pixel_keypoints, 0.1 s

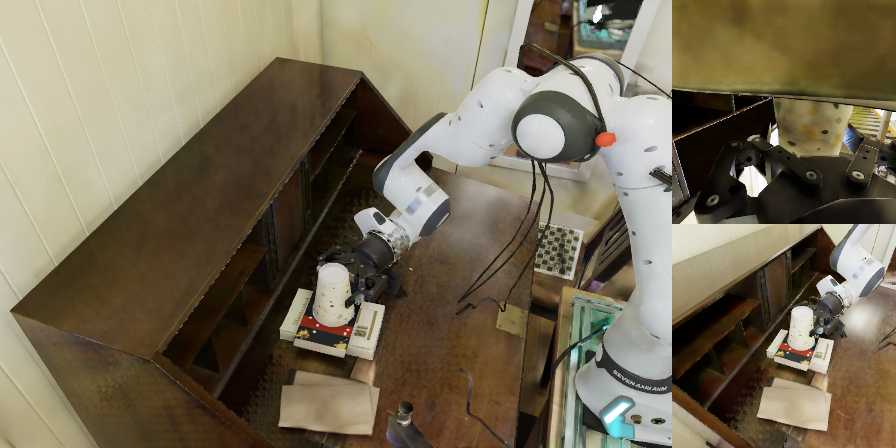R -16 139 1030, -67 51 -54, 74 45 -49, 88. Camera 901, 0 -74 -67

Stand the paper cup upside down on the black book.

R535543499478571499517613499
